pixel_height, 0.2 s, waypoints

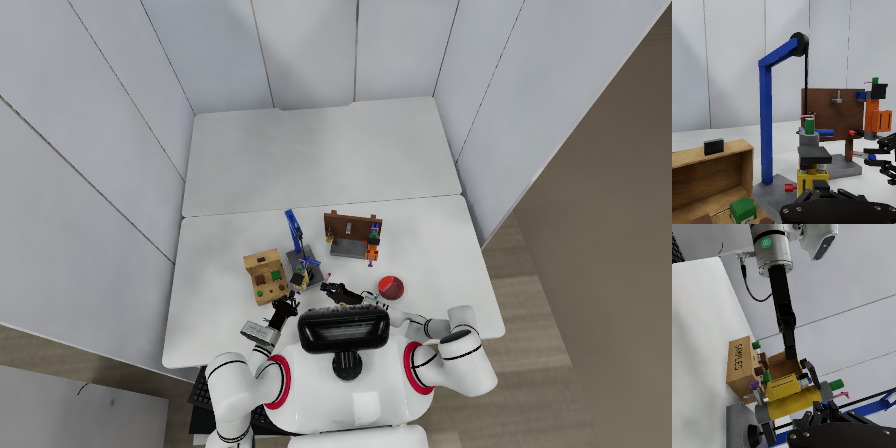R -64 1177 430, -91 -1 41, 13 -96 26, 9. L -171 1191 412, 37 13 92, 93 0 -37, 0. Camera 1326, -2 87 50, 100 2 0

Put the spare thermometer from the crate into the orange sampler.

R324286151453500521491 L293293139501500500500
